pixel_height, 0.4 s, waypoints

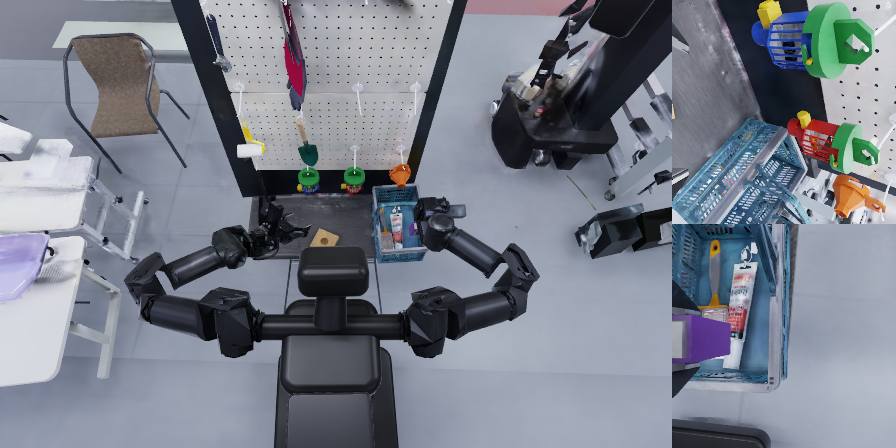R 302 1223 620, -3 99 15, 8 15 -98, 30. L -132 1185 622, 61 50 61, 76 -16 -63, 80. Camera 1480, 0 89 46, 100 0 0

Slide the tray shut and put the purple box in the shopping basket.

R421227255495502498470 L301222294500500500501
